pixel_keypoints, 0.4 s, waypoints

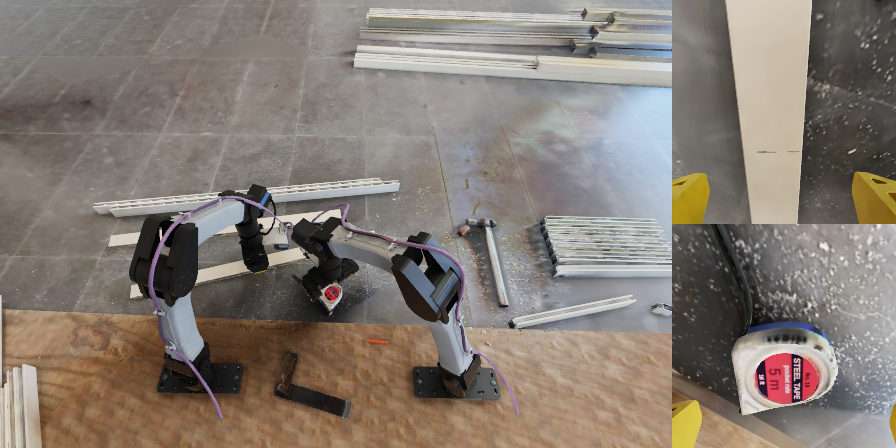R -13 165 927, 1 58 81, 80 -49 34, 92. L -227 95 994, 2 59 81, 27 78 -57, 70. Camera 910, -2 -57 -82

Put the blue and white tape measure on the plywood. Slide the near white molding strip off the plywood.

R494558501479609500513572502 L414510505425565503420523507
